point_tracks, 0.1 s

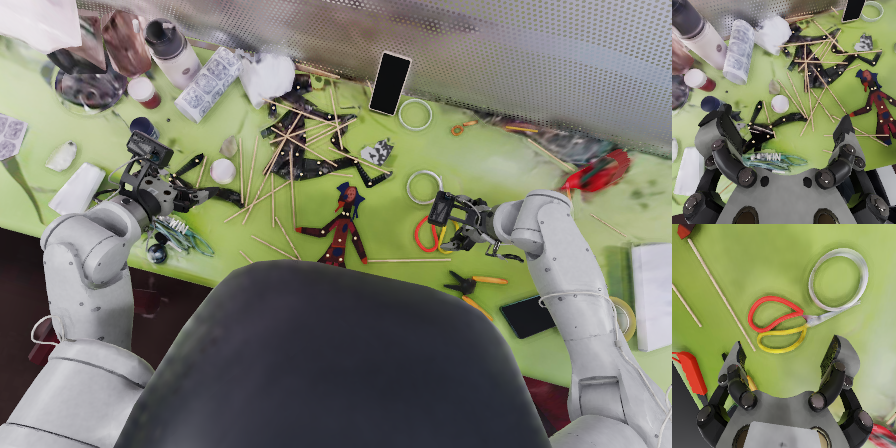R 266 2 915, -39 2 92, 38 -91 18, 110. L -291 -103 784, 37 -57 73, 88 48 -7, 121. Camera 960, 0 -19 -98
0: (489.0, 223.7, 0.805)
1: (441.0, 250.5, 0.904)
2: (459.4, 199.8, 0.927)
10: (146.1, 204.7, 0.696)
11: (219.9, 188.9, 0.779)
12: (159.9, 155.8, 0.789)

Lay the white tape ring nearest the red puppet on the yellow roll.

0: (480.7, 205.1, 0.812)
1: (434.5, 234.6, 0.910)
2: (450.8, 183.6, 0.934)
